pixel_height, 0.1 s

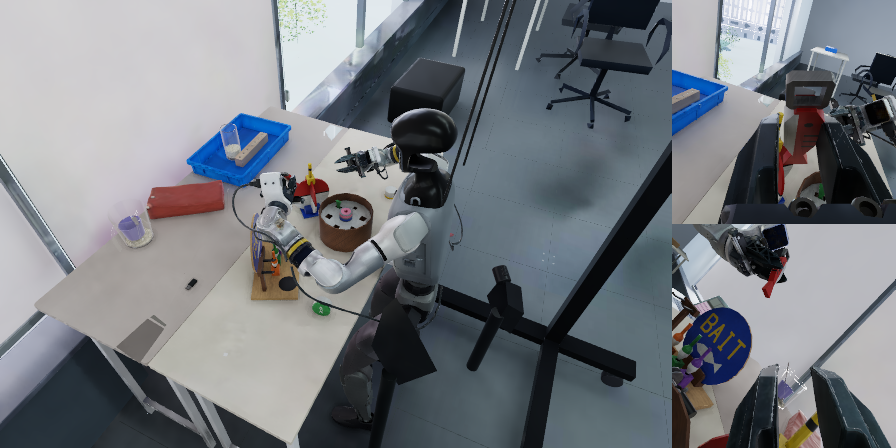R 14 768 1021, -72 -29 -63, -30 -69 66, 17. L -116 689 868, 17 -7 98, 96 -22 -18, 18. Camera 966, 1 70 71, 100 -1 0

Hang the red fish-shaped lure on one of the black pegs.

R339166198500500500501 L287186269500478499482
